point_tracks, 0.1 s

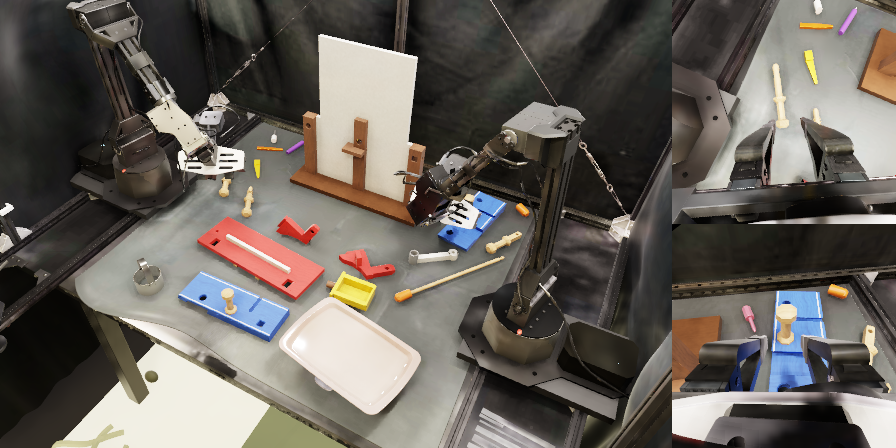R 279 -41 1198, 53 -9 84, 79 41 -46, 32. L -276 -117 1290, 6 18 98, 100 0 -6, 33. Camera 855, 0 -74 -68
0: (439.5, 209.4, 1.098)
1: (449.0, 201.5, 1.210)
2: (469.4, 210.6, 1.187)
10: (208.1, 161.6, 1.172)
11: (233.4, 175.9, 1.289)
12: (212.1, 176.2, 1.292)

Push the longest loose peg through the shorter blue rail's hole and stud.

0: (440.6, 209.4, 1.108)
1: (450.4, 201.4, 1.221)
2: (470.7, 210.9, 1.197)
10: (210.3, 165.3, 1.184)
11: (231.9, 179.3, 1.302)
12: (210.6, 179.4, 1.302)
